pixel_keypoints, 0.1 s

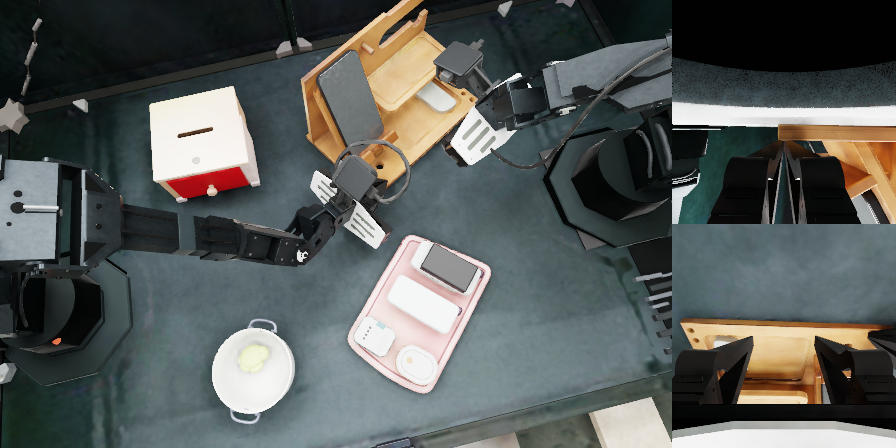R 197 -135 653, -23 6 97, -69 69 -21, 54. L 79 -67 696, 68 -49 54, -70 -66 27, 0. Camera 665, -5 -32 -95

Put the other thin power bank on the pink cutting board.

R666304532635321527604367526 L493498529534446533542457534
